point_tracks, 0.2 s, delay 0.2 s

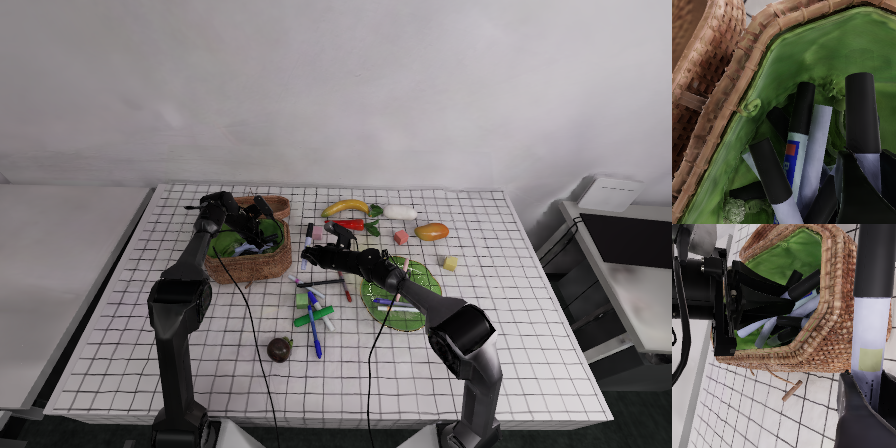R -79 87 876, -74 -4 67, 62 34 71, 14. L -230 49 960, 27 45 85, 57 64 -51, 15. Camera 894, 3 -63 -78
0: (339.9, 259.7, 0.795)
1: (303.6, 253.2, 0.864)
2: (312.0, 256.5, 0.888)
10: (240.3, 222.3, 0.857)
11: (263.7, 243.8, 0.951)
12: (258.5, 236.2, 0.969)

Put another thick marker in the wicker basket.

0: (336.8, 260.8, 0.795)
1: (302.2, 254.3, 0.867)
2: (307.1, 255.9, 0.882)
10: (245.8, 224.7, 0.875)
11: (266.6, 245.0, 0.971)
12: (263.7, 240.9, 0.981)
